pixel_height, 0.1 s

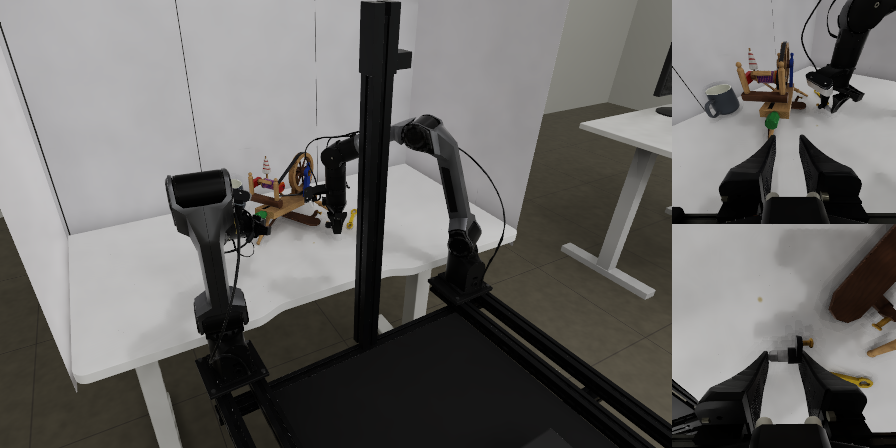R 1 669 1144, 2 100 0, -9 0 100, 36. L -201 579 1010, 31 38 87, 94 1 -34, 29. Camera 705, 0 50 87, 100 0 0

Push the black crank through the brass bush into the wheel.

R334223047500540502489 L256222126500500500501
